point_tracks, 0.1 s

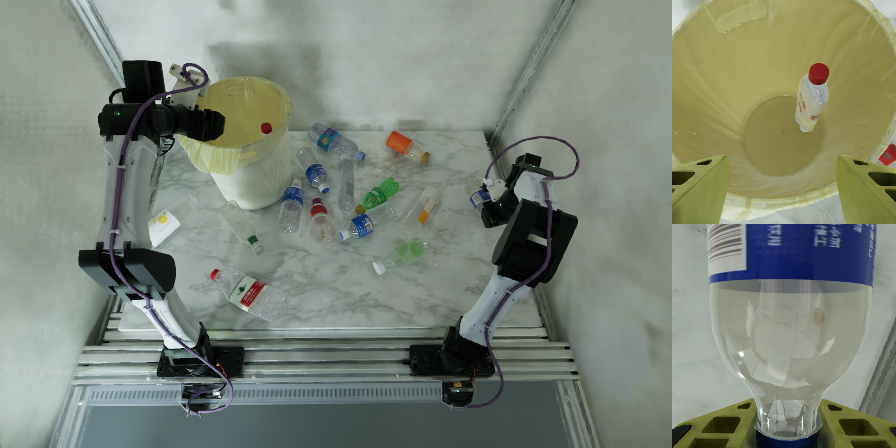R 448 -6 1037, 6 40 91, 97 -24 4, 27. L -290 -236 822, 27 -29 92, 93 32 -17, 54. Camera 963, 1 -51 -86
0: (510.5, 202.7, 0.927)
1: (486.8, 223.8, 1.036)
2: (502.6, 219.9, 1.038)
10: (169.9, 120.0, 0.712)
11: (221.0, 123.0, 0.816)
12: (192.2, 114.2, 0.828)

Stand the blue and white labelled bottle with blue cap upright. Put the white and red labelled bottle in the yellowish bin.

0: (512.7, 189.5, 0.885)
1: (501.9, 216.0, 0.986)
2: (509.1, 213.4, 0.985)
10: (170.0, 120.0, 0.712)
11: (221.2, 123.1, 0.816)
12: (192.3, 114.2, 0.828)
